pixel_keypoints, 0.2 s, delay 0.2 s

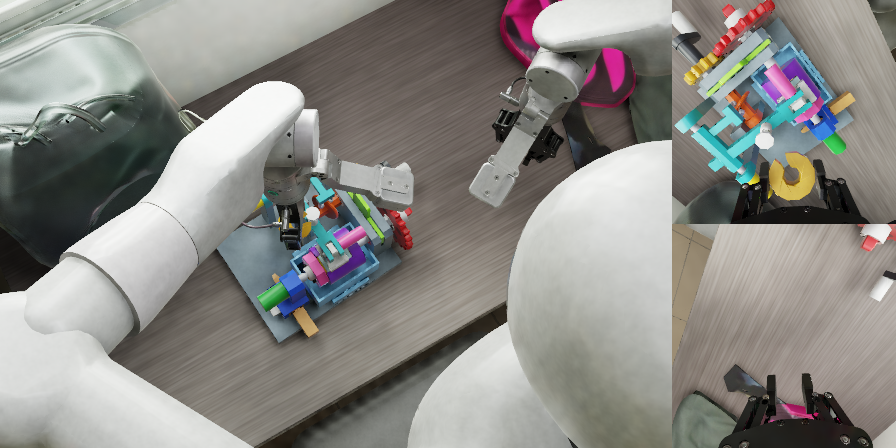R 246 -99 1125, 0 32 95, -87 -47 16, 24. L -51 -3 1085, 4 33 94, -4 95 -32, 42. Camera 1220, 0 -32 -95

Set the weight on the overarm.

R702331500694400500668380500 L420440529452504527453483515
